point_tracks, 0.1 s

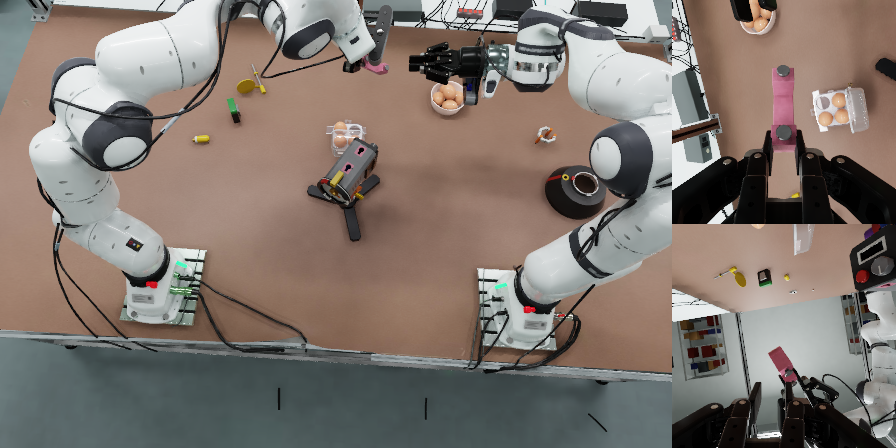R 201 -415 1132, -99 -4 16, -11 85 -51, 28. L 65 -420 1112, 26 4 96, -25 97 3, 22. Camera 1276, 1 -36 -93
0: (461.6, 62.5, 1.113)
1: (414.0, 57.3, 1.144)
2: (413.5, 69.6, 1.120)
10: (350.7, 36.9, 0.996)
11: (359.5, 66.6, 1.112)
12: (363.8, 50.3, 1.111)

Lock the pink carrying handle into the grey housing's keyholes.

0: (461.6, 62.4, 1.113)
1: (413.9, 57.2, 1.144)
2: (413.5, 69.4, 1.120)
10: (345.1, 30.6, 0.997)
11: (355.3, 61.5, 1.110)
12: (355.6, 54.0, 1.113)
